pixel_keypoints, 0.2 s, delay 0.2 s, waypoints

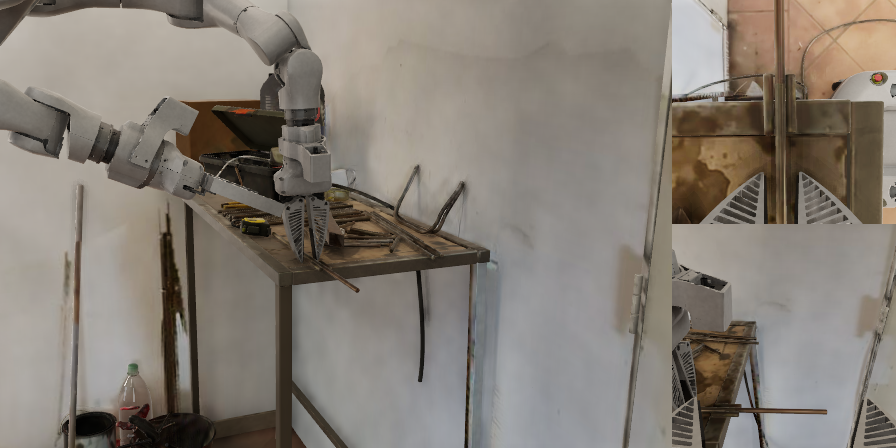R -113 -34 1106, 84 32 44, 40 18 -90, 119. L -53 54 1324, 4 97 23, -93 12 -35, 22. Camera 363, 1 -98 -22

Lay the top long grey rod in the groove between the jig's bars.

L469443498459541498484535500
